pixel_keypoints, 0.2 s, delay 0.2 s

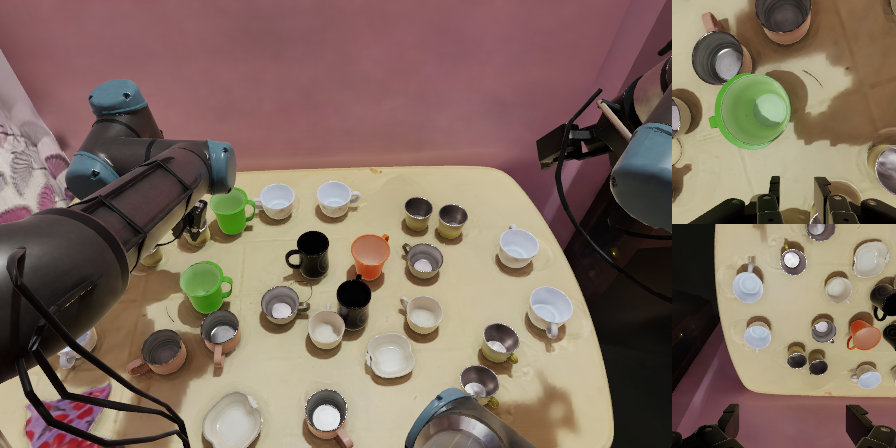R 315 -82 642, -4 19 98, -100 5 -5, 88. L -291 16 957, 11 66 74, -96 -11 25, 31. Camera 880, 0 -64 -77

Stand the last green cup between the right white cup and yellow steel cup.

L313510450324572452354566463
